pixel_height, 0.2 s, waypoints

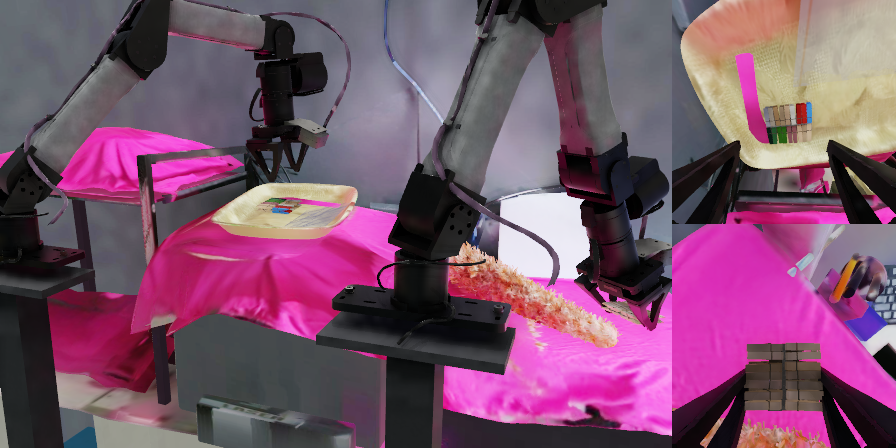R 431 346 881, 38 90 19, 44 1 -90, 65. L -99 182 1208, 7 100 4, -43 6 -90, 88. Camera 591, 0 23 97, 100 0 0

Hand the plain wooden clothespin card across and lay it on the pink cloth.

R625319238499498501493 L277180390495491508501
